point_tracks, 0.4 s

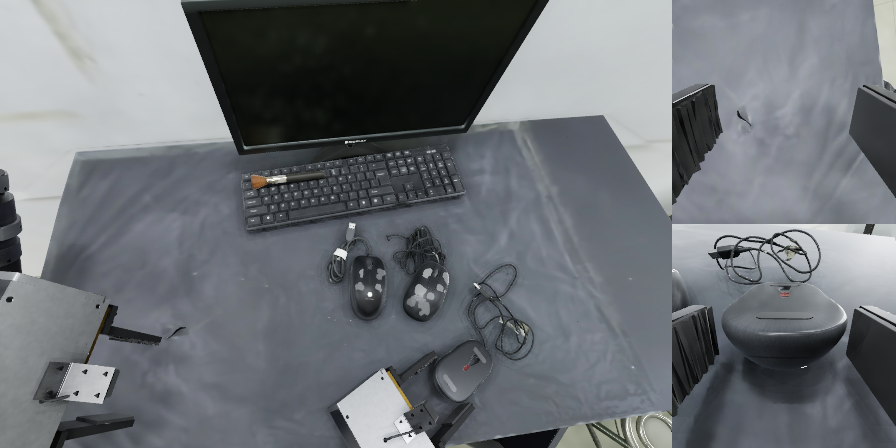R 160 240 470, 79 -31 53, 54 76 -35, 72. L -228 169 348, 20 44 88, -11 90 -42, 72. Camera 555, 4 -42 -91
0: (387.1, 439.3, 0.406)
1: (423.8, 356.9, 0.486)
2: (464.6, 415.1, 0.454)
10: (7.1, 376.5, 0.243)
11: (111.7, 426.6, 0.328)
12: (144.3, 334.1, 0.367)

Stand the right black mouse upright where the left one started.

0: (391.2, 436.6, 0.411)
1: (426.8, 355.3, 0.491)
2: (467.4, 413.0, 0.459)
10: (9.9, 373.0, 0.243)
11: (113.8, 423.9, 0.329)
12: (146.0, 331.7, 0.368)
